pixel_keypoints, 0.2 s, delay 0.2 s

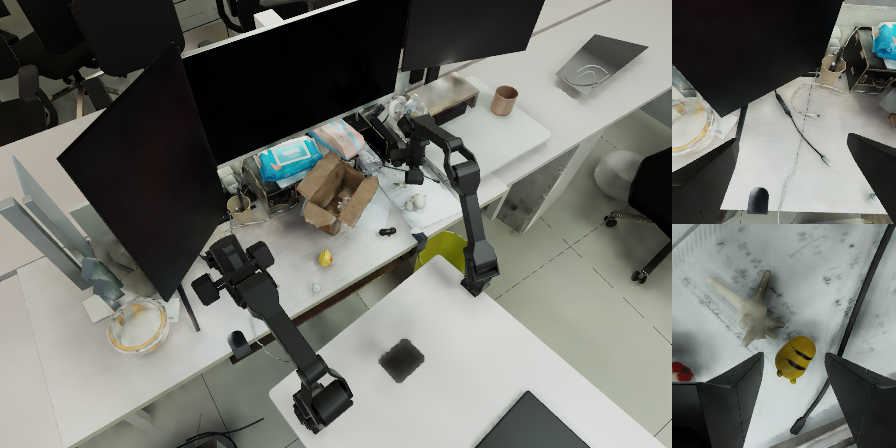R 274 -170 1587, 2 60 80, 10 -80 59, 48. L -262 103 1064, -45 -12 89, 80 -50 33, 85. Camera 1230, 0 -57 -82

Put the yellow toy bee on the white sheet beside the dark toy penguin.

R580397504575441506575423502 L405580500
